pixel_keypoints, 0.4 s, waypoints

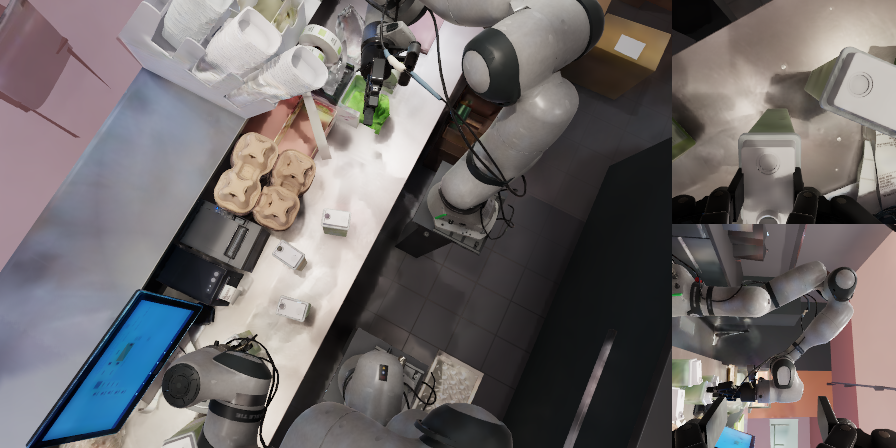R 78 -250 870, -13 95 -29, 6 -28 -96, 74. L -259 331 970, -1 19 98, -83 55 -11, 40. Camera 1210, 0 -18 -98

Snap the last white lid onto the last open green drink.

R539272500531354503537318496 L384706493383709493413679495
